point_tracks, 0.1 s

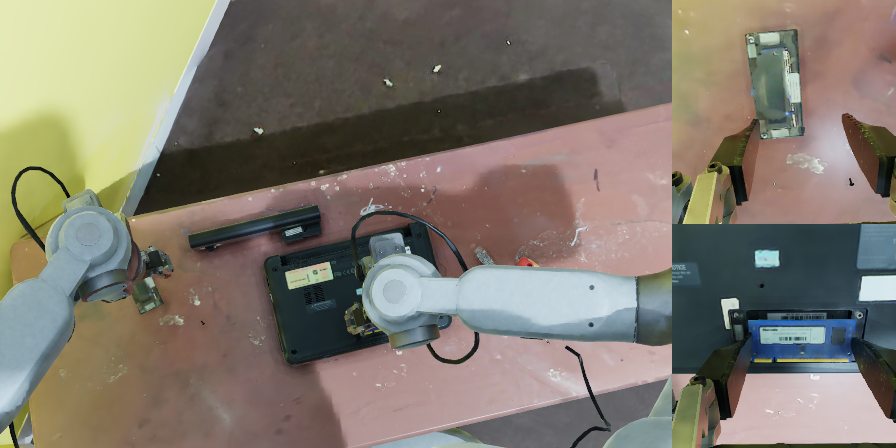R 71 144 1195, 1 24 97, 97 -23 5, 67. L -286 91 1203, 0 24 97, 91 -41 10, 53. Camera 1238, 0 -24 -97
0: (387.5, 308.9, 1.078)
1: (354.9, 326.4, 1.193)
2: (410.9, 313.0, 1.197)
10: (126.8, 269.1, 1.086)
11: (169.7, 273.9, 1.207)
12: (124.8, 293.8, 1.199)

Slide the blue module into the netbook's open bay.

0: (386.5, 309.1, 1.078)
1: (356.8, 326.0, 1.192)
2: (405.6, 314.2, 1.196)
10: (127.1, 269.2, 1.087)
11: (169.7, 274.1, 1.207)
12: (125.2, 293.9, 1.199)
